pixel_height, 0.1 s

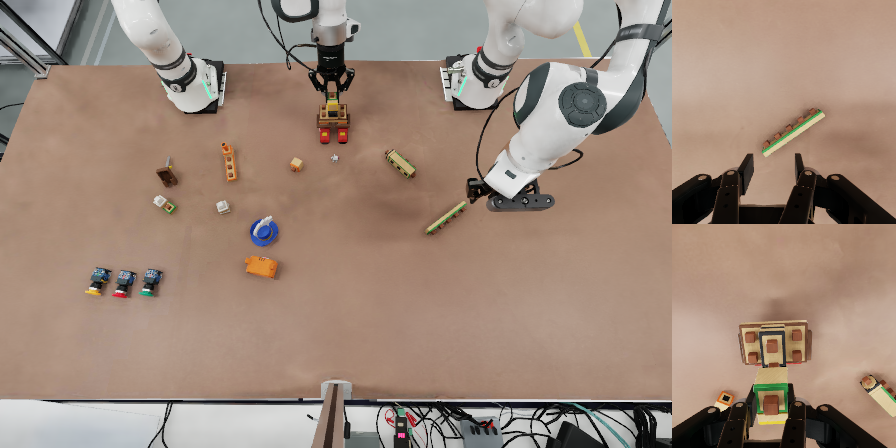R -28 767 692, 0 97 -24, 100 -1 -2, 32. L 361 725 323, -1 100 0, -100 -1 -2, 46. Camera 928, -2 94 33, 100 2 0

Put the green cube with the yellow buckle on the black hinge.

R332100155500500501469 L482199203500500500499
